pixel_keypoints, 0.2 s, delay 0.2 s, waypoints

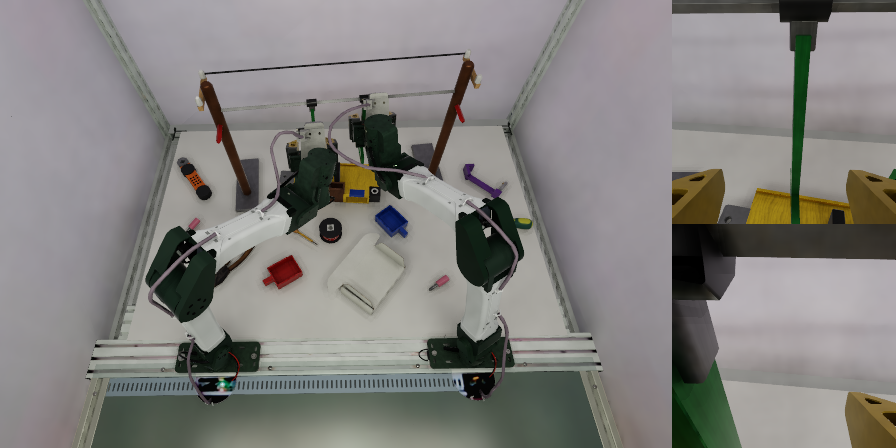R 86 -271 944, -8 -74 67, 100 -9 2, 59. L -58 -192 893, -10 -75 65, 100 -9 4, 62. Camera 950, -1 -50 -87

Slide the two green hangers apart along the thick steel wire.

R564376486541335486567331487 L479392519491350524460353524
